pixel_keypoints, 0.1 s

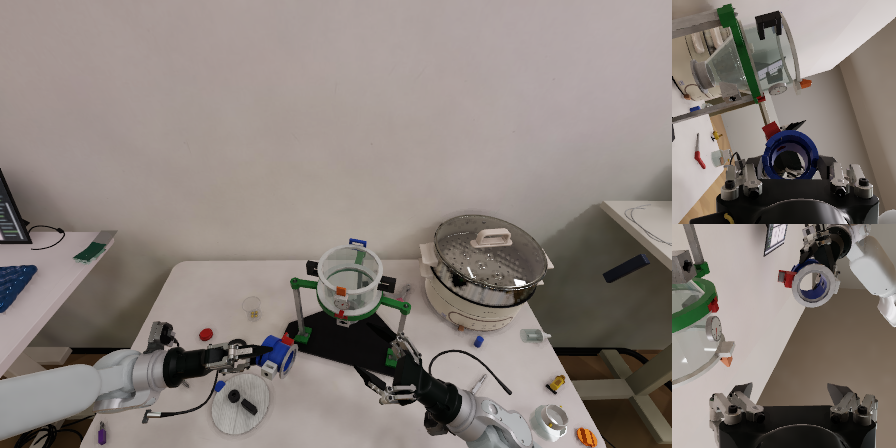R 47 208 544, -80 -59 -8, -32 54 -77, 85. L -123 245 599, 99 -14 0, -8 -54 -84, 59. Camera 833, -1 -76 -65

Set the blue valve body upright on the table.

R581736502535642506519722499 L391707489447679510455688450
